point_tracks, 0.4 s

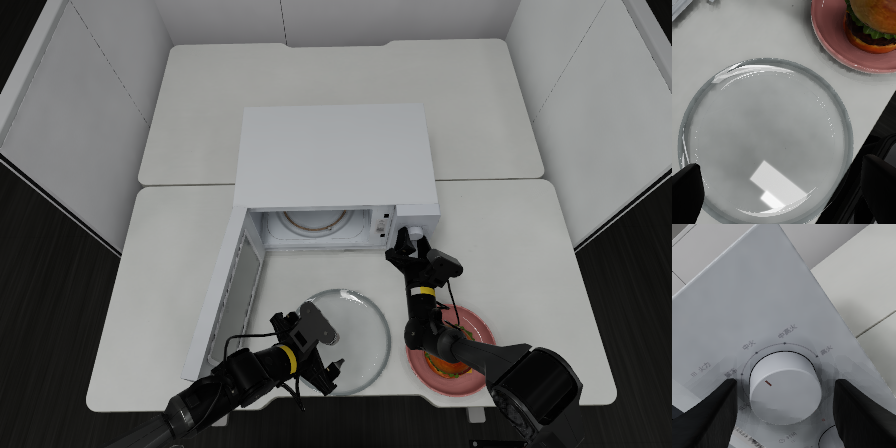R 170 31 900, -1 -81 58, 78 36 51, 55. L -26 227 775, 46 6 88, 62 69 -37, 89. Camera 995, -2 -46 -89
0: (420.2, 287.0, 0.830)
1: (401.2, 232.0, 0.881)
2: (424.6, 243.5, 0.919)
10: (286.4, 358.4, 0.669)
11: (340.5, 367.2, 0.755)
12: (305.4, 321.3, 0.795)

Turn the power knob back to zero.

0: (424.5, 302.5, 0.787)
1: (405.1, 243.1, 0.837)
2: (429.5, 255.0, 0.875)
10: (286.4, 358.3, 0.669)
11: (340.7, 367.5, 0.754)
12: (305.4, 321.2, 0.796)
